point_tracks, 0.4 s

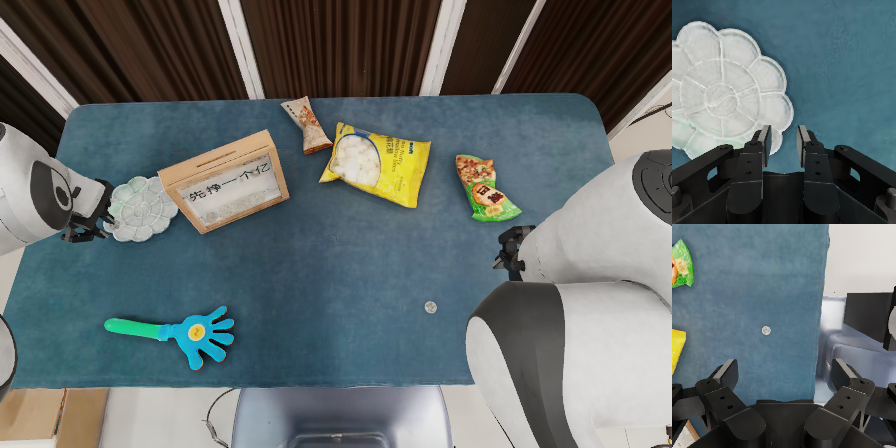R 230 100 563, 3 37 93, 5 93 -37, 85. L -498 4 904, 3 38 92, -26 89 -36, 24. Camera 892, -2 -39 -92
0: (546.8, 275.6, 0.452)
1: (500.1, 260.9, 0.583)
2: (516.1, 339.0, 0.544)
10: (69.6, 201.5, 0.793)
11: (98.9, 235.0, 0.896)
12: (108.5, 216.5, 0.912)

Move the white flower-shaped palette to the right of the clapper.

10: (71.3, 206.2, 0.786)
11: (99.7, 239.3, 0.889)
12: (110.3, 220.9, 0.905)
